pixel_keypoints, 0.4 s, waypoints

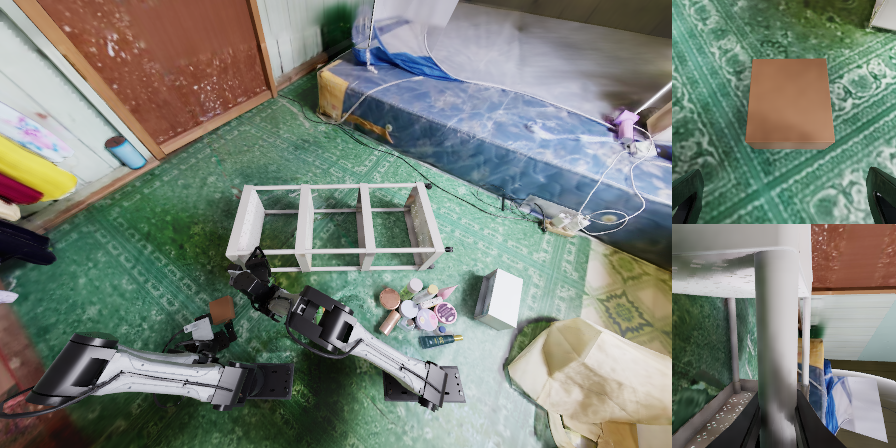R -289 102 798, -27 -70 66, -1 -68 -73, 18. L -430 374 767, -29 -19 94, 92 -34 22, 98. Camera 927, -1 -53 -85

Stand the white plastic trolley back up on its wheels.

R424576438423535436422530451 L372693500398645500364667500
